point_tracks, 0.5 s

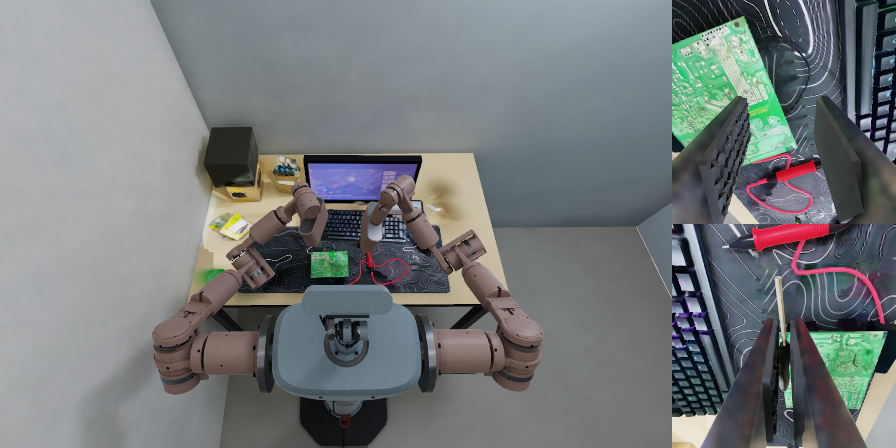R 93 77 1329, -20 48 85, -6 86 -50, 5. L -51 62 1345, 18 51 84, 29 -84 45, 34. Camera 1321, -1 -50 -86
0: (369.8, 229.7, 1.227)
1: (360.8, 241.6, 1.335)
2: (360.7, 247.6, 1.323)
10: (315.5, 224.4, 1.244)
11: (324.8, 234.3, 1.357)
12: (320.4, 246.7, 1.333)

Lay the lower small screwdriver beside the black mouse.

0: (405.0, 233.5, 1.250)
1: (393.9, 245.7, 1.358)
2: (394.2, 250.4, 1.348)
10: (295.2, 219.0, 1.292)
11: (304.6, 228.1, 1.410)
12: (291.0, 239.0, 1.387)
